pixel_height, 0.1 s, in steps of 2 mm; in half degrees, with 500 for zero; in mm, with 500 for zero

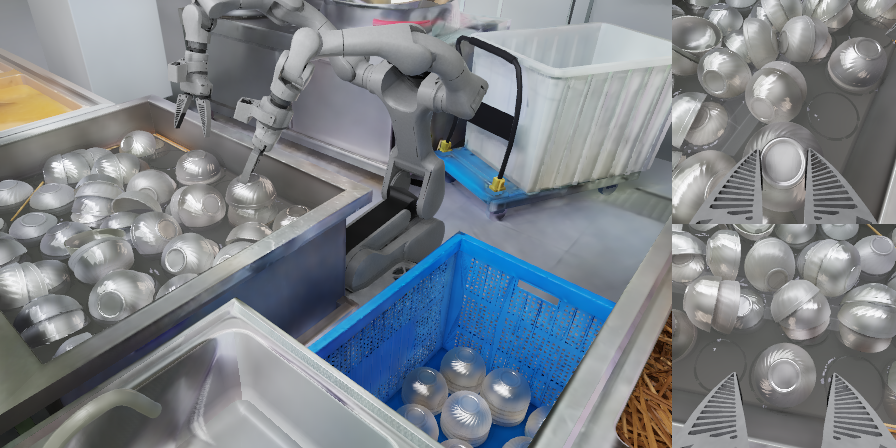R -461 652 1488, -16 95 -26, -85 0 53, 119. L -247 676 1240, -43 90 7, 17 0 98, 60. Camera 1484, 0 56 83, 100 0 0

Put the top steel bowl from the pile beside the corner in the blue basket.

R192130416500500500501 L248170410500500501486
